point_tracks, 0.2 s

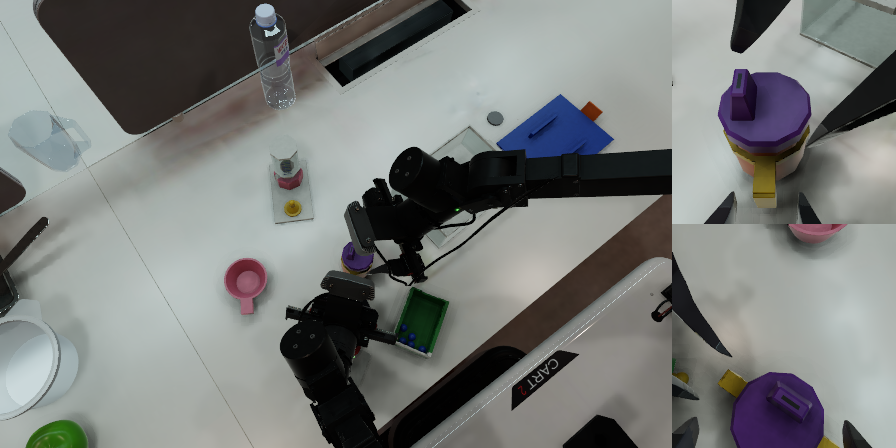R 48 42 723, -62 46 64, -32 -89 34, 71. L 24 108 730, 22 -59 78, 97 23 -9, 29. Camera 772, 0 -37 -93
0: (420.5, 215.0, 0.646)
1: (375.4, 276.5, 0.707)
2: (356.3, 225.3, 0.738)
10: (334.6, 349.7, 0.636)
11: (365.3, 293.9, 0.727)
12: (336.1, 286.6, 0.732)

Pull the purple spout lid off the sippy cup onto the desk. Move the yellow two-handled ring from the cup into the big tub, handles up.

0: (413.5, 220.2, 0.663)
1: (369.8, 279.0, 0.725)
2: (352.5, 229.3, 0.756)
10: (335.9, 343.4, 0.653)
11: (365.1, 289.0, 0.744)
12: (336.4, 282.0, 0.748)
